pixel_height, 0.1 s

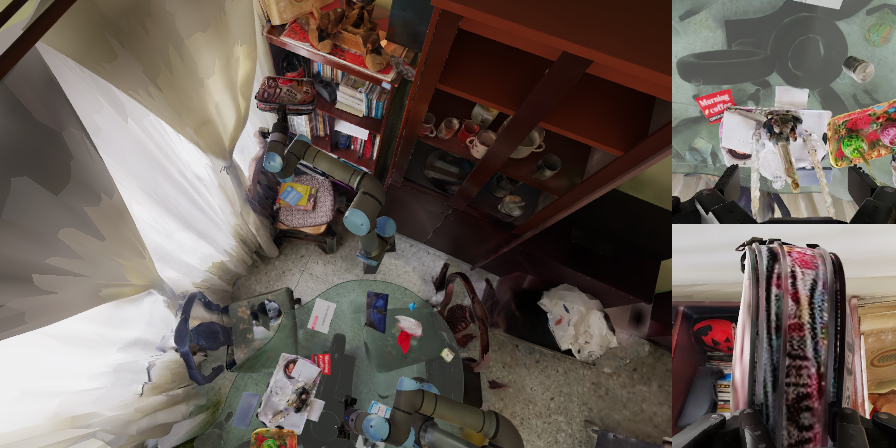R -223 1396 1029, 10 11 99, 1 -99 10, 46. L 11 1660 -226, -41 91 0, -22 -10 -97, 88. Camera 2058, 0 94 33, 100 0 0

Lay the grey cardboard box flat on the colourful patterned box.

R285107662500500500461 L334407381492524497500
